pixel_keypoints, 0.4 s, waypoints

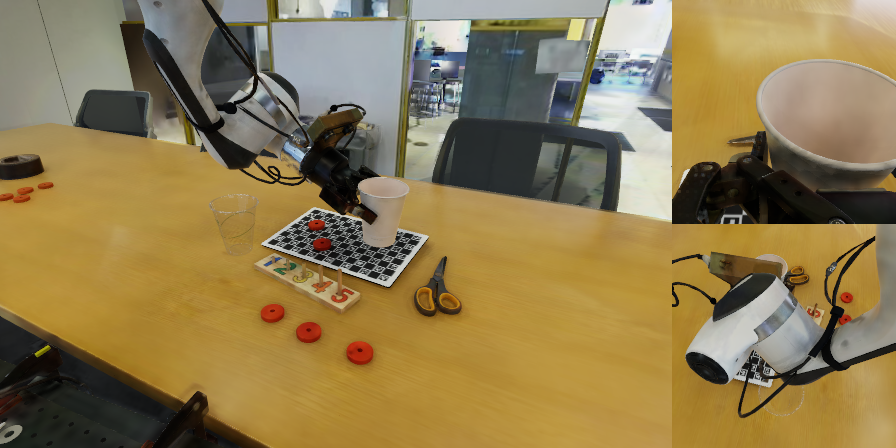R 89 -23 702, 76 60 -25, -53 36 -76, 82. Camera 407, 0 -90 -44

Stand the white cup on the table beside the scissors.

R571425504627458543625489527
